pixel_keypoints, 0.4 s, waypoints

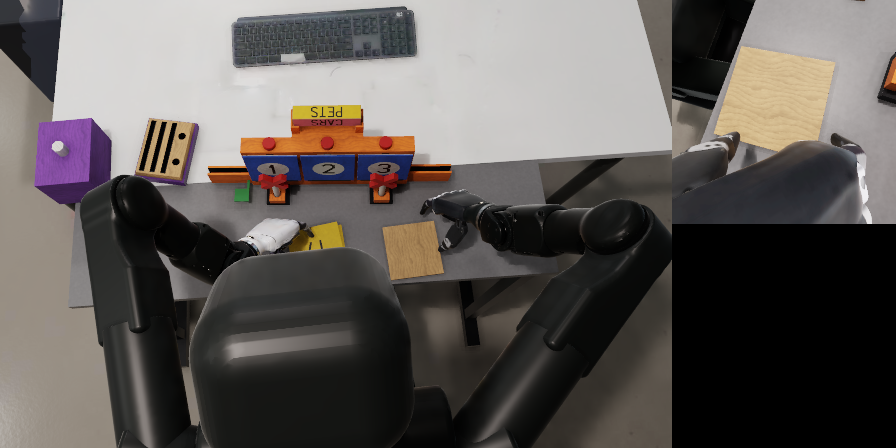R 192 13 1156, -41 55 73, -37 -83 41, 76, tips -22 72 170, -24 160 175, -27 102 120, -46 104 116, -64 103 111. L -63 58 1164, 50 47 73, 24 -88 40, 69, tips -7 76 167, -7 158 176, 7 100 122, 26 105 118, 44 108 116. Camera 1146, -2 -31 -95

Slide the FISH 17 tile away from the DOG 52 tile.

R630457500605538501586482499t500500500i500500500 L426502503465513505454576502t500500500i500499500
